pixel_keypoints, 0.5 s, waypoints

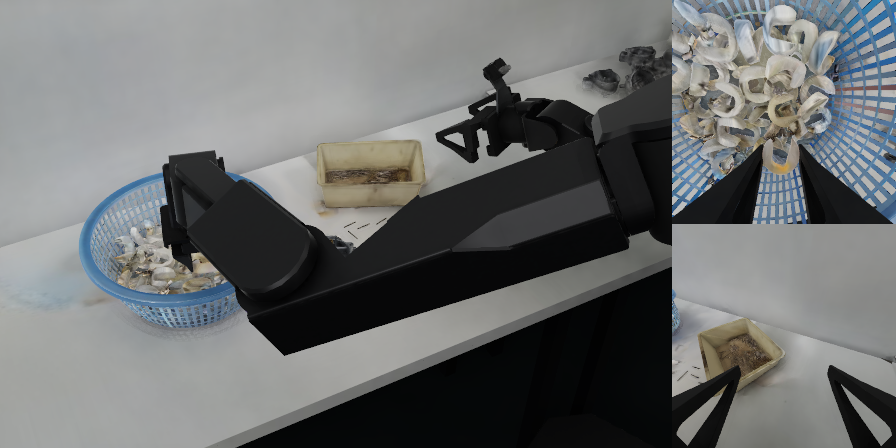R 200 -164 1339, -74 -10 66, 61 -51 61, 99. L -181 52 1150, -4 66 75, 98 -13 16, 38. Camera 839, 0 -77 -64

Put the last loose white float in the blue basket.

L365469500397550501346561499
